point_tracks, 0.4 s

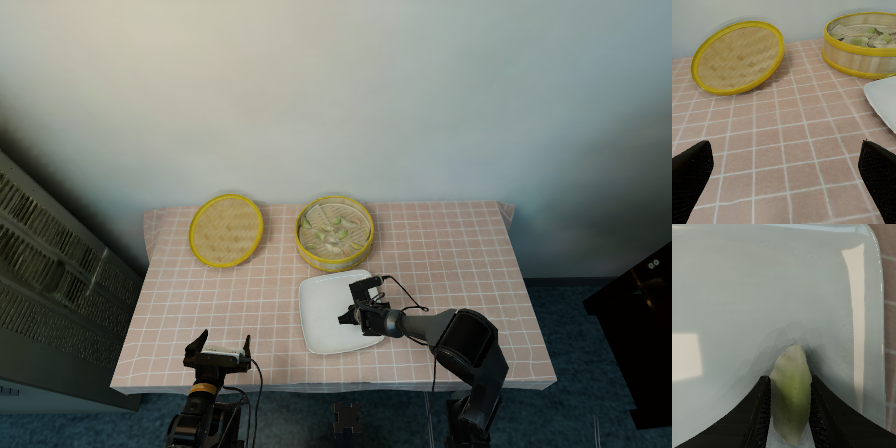R 72 249 1018, -5 14 99, 96 -27 8, 23. L -270 282 864, 4 -55 83, 99 12 3, 99. Camera 1005, -2 -57 -82
0: (366.3, 314.8, 0.899)
1: (353.7, 312.0, 1.016)
2: (367.9, 307.7, 1.019)
10: (209.8, 383.6, 0.764)
11: (250.7, 340.9, 0.865)
12: (202.2, 335.7, 0.862)

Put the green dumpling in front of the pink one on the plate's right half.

0: (366.3, 314.6, 0.898)
1: (351.9, 312.2, 1.015)
2: (369.6, 306.9, 1.019)
10: (209.8, 383.6, 0.763)
11: (250.7, 340.9, 0.865)
12: (202.3, 335.6, 0.862)
